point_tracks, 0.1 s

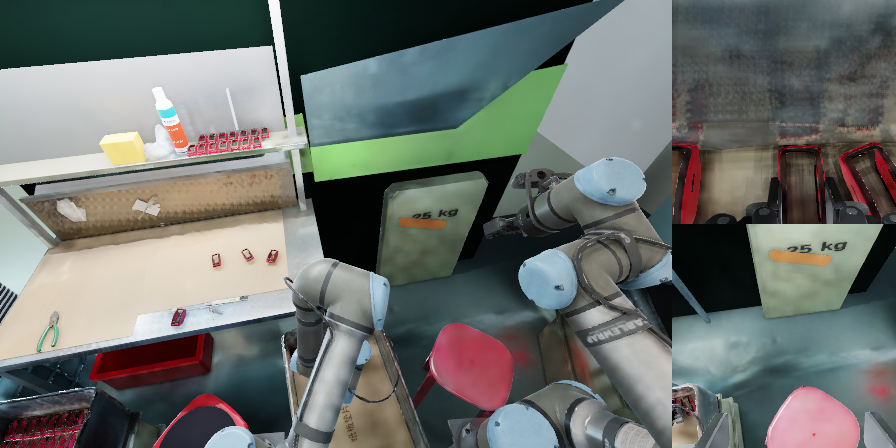R 419 24 751, 1 27 96, 100 -6 1, 88. L 40 477 1221, -9 27 96, 97 -18 15, 30. Camera 987, -3 -71 -71
0: (535.2, 219.8, 0.636)
1: (483.5, 235.0, 0.751)
2: (526.7, 232.3, 0.752)
10: (350.1, 345.8, 1.106)
11: (351.9, 341.0, 1.225)
12: (339.9, 344.0, 1.217)

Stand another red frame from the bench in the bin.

10: (354.4, 344.3, 1.109)
11: (353.7, 340.0, 1.226)
12: (346.1, 342.0, 1.222)
